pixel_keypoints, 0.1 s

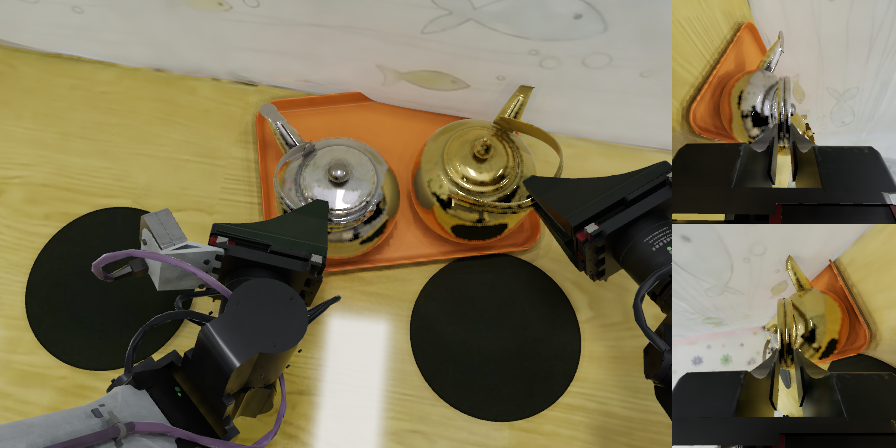R 195 -31 634, -40 -67 63, 31 54 78, 18. L -23 -8 639, 9 -78 61, 26 -57 -77, 14. Camera 699, 0 -37 -93

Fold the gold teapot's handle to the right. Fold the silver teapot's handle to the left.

R783623524705461516703478495 L471673522480487511477504496
